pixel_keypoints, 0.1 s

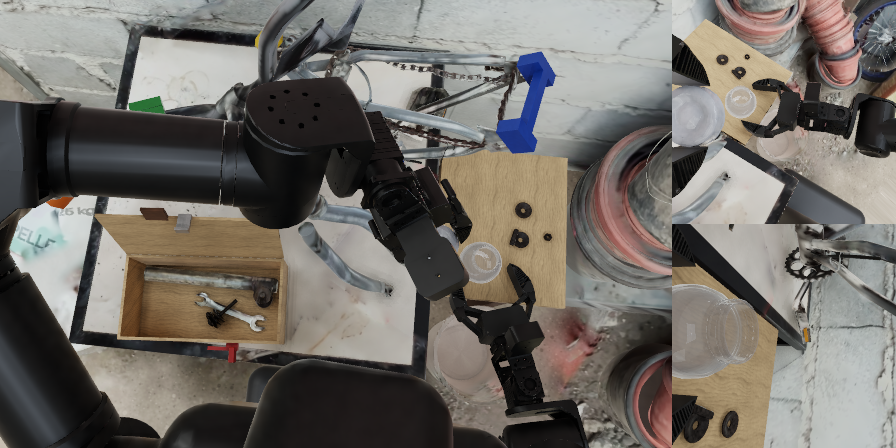R 268 75 1029, -20 -87 46, 98 -20 5, 94. L 132 25 723, 41 36 84, -85 48 21, 51. Camera 1051, 0 -22 -98

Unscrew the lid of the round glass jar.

R667658496617575497673557497 L573476500591536494611520506
